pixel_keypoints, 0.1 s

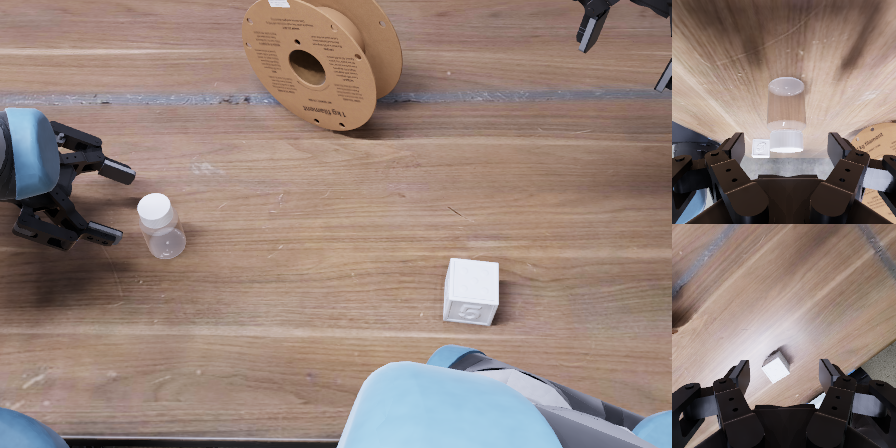R 245 -141 594, -1 55 84, 76 55 -34, 62. L -242 -21 789, 82 33 46, 1 -83 56, 74. Camera 722, 0 -56 -83

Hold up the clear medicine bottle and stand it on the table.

R851100500746214501838285499 L191430521306437519292539520
